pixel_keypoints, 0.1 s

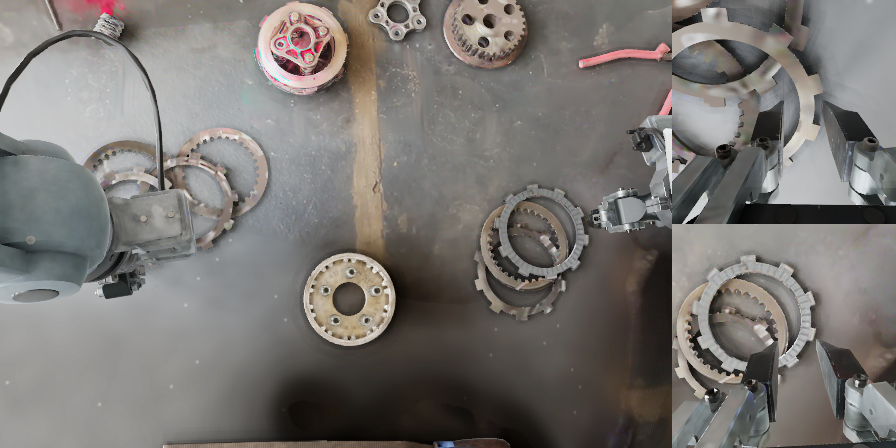R 298 -5 656, -9 12 99, 99 -12 11, 27. L -225 38 668, -10 13 99, 18 98 -11, 25. Camera 699, 10 -13 -99

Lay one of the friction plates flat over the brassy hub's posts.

R835468506748497506783490505 L274542501306567503303542498
